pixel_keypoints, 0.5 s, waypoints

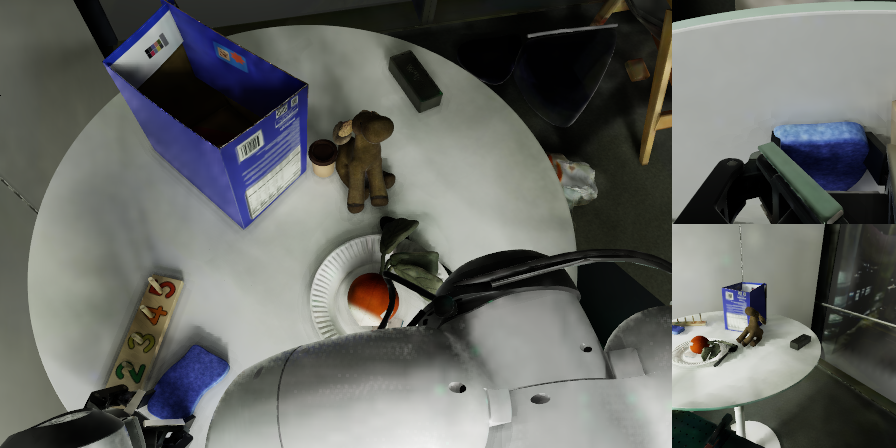R -235 263 748, 27 3 96, -84 -48 25, 64. Camera 798, 1 -45 -89

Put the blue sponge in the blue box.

R283821498350787506327761492
